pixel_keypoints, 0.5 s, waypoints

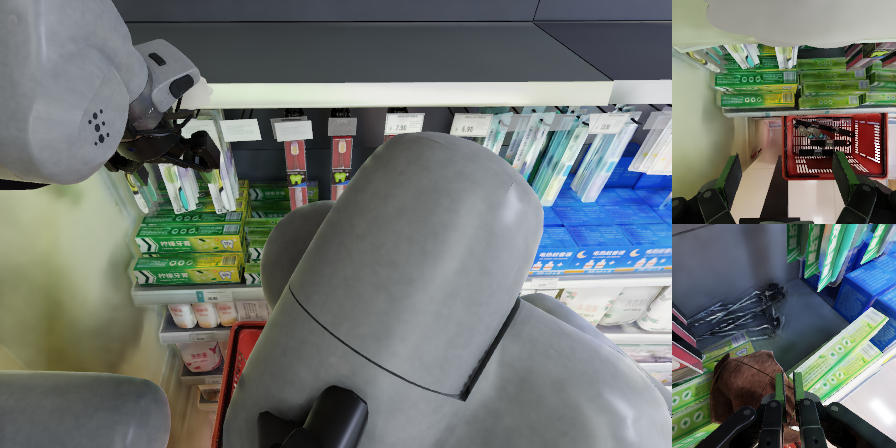R 208 13 853, 38 -3 92, 88 33 -35, 11. L -241 -71 596, -4 34 94, 100 -3 5, 88. Camera 733, 1 -73 -68

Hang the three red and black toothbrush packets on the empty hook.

R590508497594499496604504499
